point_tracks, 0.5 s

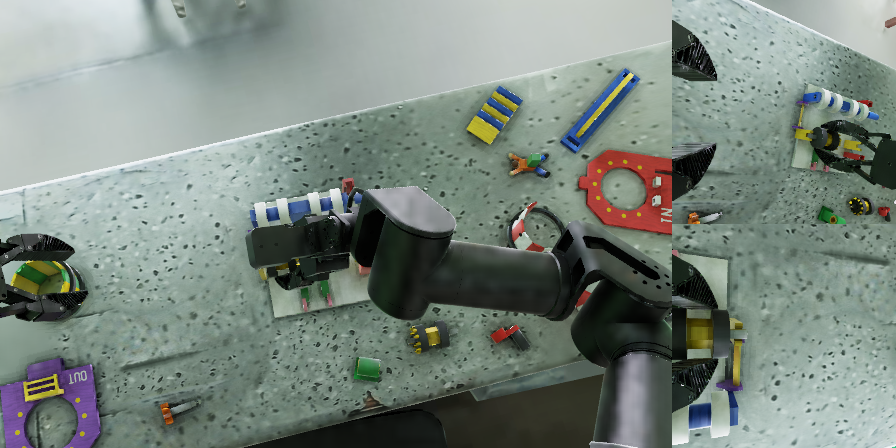R -86 59 986, -49 22 84, -20 -97 14, 43. L -352 68 827, 52 3 85, 41 87 -28, 55. Camera 1018, 0 -31 -95
0: (317.0, 247.0, 0.885)
1: (285.3, 281.3, 0.982)
2: (277.9, 241.9, 0.991)
10: (-21.9, 279.2, 0.725)
11: (78.1, 301.2, 0.816)
12: (61.9, 250.4, 0.838)

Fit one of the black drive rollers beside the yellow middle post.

0: (312.8, 248.1, 0.885)
1: (283.4, 269.1, 0.988)
2: (281.0, 256.7, 0.991)
10: (-21.7, 279.2, 0.725)
11: (78.3, 301.4, 0.816)
12: (62.0, 250.2, 0.838)
